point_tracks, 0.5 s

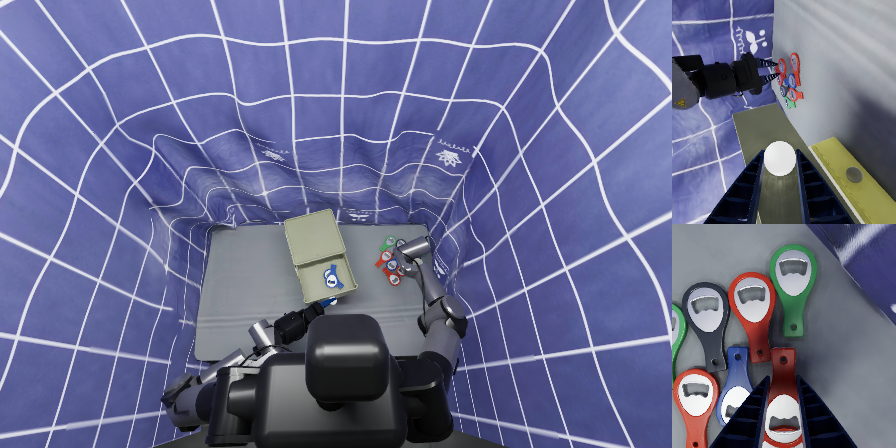R 310 177 1395, 17 27 95, 76 58 -30, 24. L -18 284 1176, 75 -30 60, -40 52 76, 27. Camera 1351, 2 -46 -89
0: (408.1, 260.0, 1.282)
1: (402.7, 261.3, 1.402)
2: (411.0, 267.5, 1.389)
10: (305.1, 316.3, 1.104)
11: (328.8, 303.1, 1.193)
12: (333.8, 298.9, 1.158)

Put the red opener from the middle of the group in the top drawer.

0: (408.2, 257.1, 1.252)
1: (404.9, 260.1, 1.369)
2: (408.7, 263.0, 1.364)
10: (305.1, 316.3, 1.104)
11: (330.2, 301.9, 1.183)
12: (332.3, 300.1, 1.168)
